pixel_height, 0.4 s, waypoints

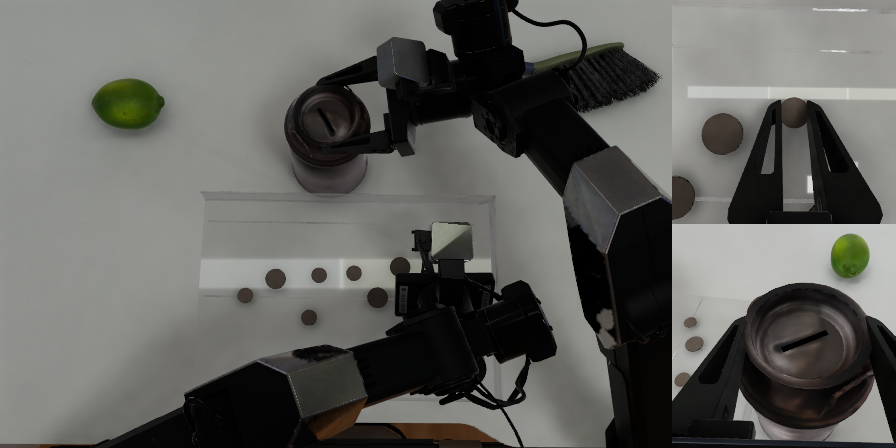R -14 721 306, -96 25 -9, -10 -1 100, 70. L 109 861 177, 0 71 71, 100 0 0, 18. Camera 876, -1 97 25, 100 1 0

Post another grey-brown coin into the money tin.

R332114154500500500489 L430253043494489489485
